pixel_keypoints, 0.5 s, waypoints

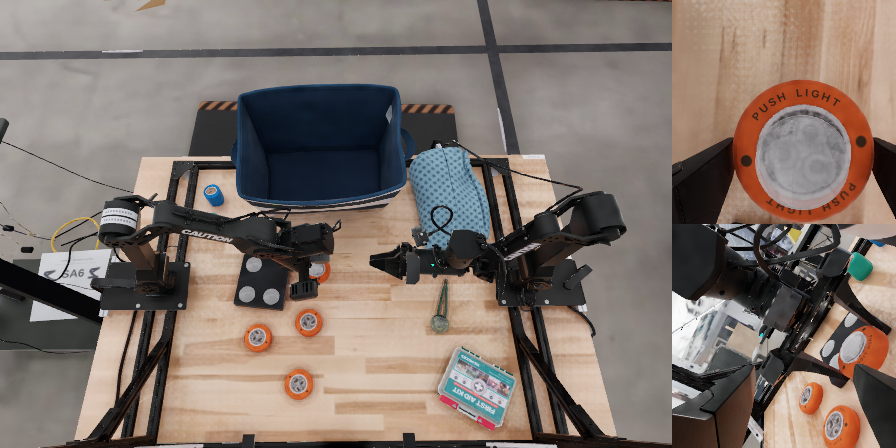R 89 84 915, -100 -2 9, 9 -11 99, 52. L -52 113 1009, 40 36 85, 7 91 -41, 67. Camera 1037, -1 -42 -91

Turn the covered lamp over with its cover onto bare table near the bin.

R559563518505560515507569511 L430547406457595415457548414
